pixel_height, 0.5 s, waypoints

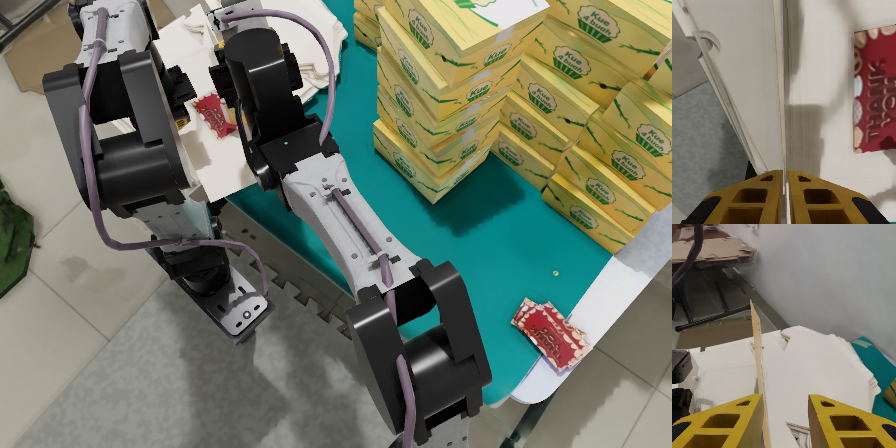R -118 617 518, -29 30 91, 94 -8 32, 21. L -251 784 500, 3 100 1, 89 -3 46, 1. Camera 879, 0 92 39, 100 0 0

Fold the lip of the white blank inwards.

R241052242498497493483 L172125095500500500499
